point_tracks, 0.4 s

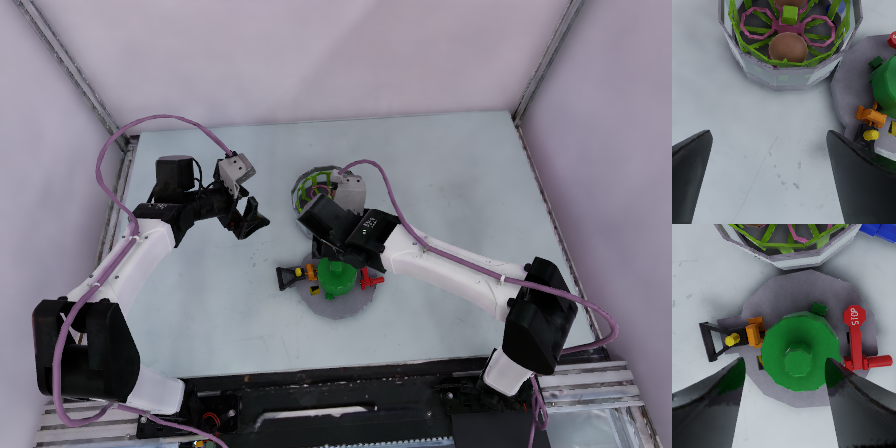R -2 43 852, -14 -15 98, 99 4 14, 55. L -176 -39 887, 71 -20 68, 58 71 -40, 83. Camera 923, -1 -49 -87
0: (344.2, 258.1, 0.734)
1: (317.2, 244.2, 0.847)
2: (353.0, 245.3, 0.857)
10: (202.4, 216.4, 0.806)
11: (266.5, 222.6, 0.866)
12: (242.3, 189.5, 0.907)

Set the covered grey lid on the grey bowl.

0: (345.0, 277.2, 0.745)
1: (318.8, 258.6, 0.856)
2: (354.2, 254.3, 0.864)
10: (202.4, 216.4, 0.806)
11: (266.5, 222.6, 0.866)
12: (242.2, 189.5, 0.907)
